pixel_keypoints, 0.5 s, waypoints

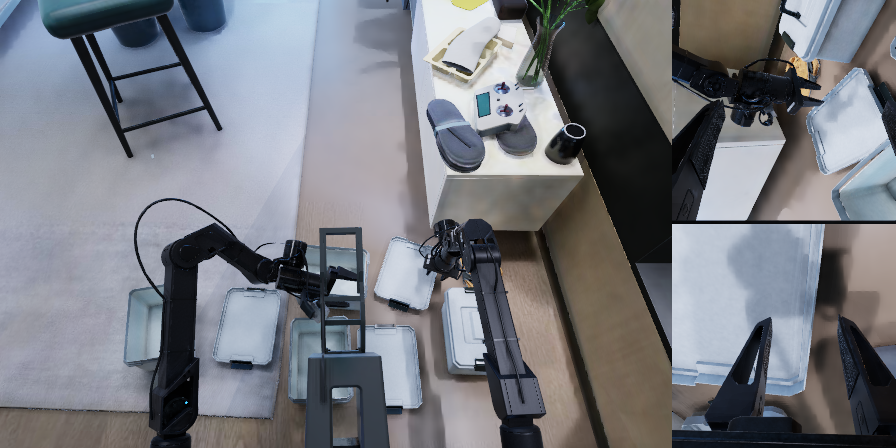R 329 163 1336, -5 49 87, 94 32 -13, 42. L 41 177 1043, 94 24 24, -34 74 59, 92. Camera 1291, -2 -53 -85

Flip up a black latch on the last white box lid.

R611552498589569498610581497 L471587500507624502525579498
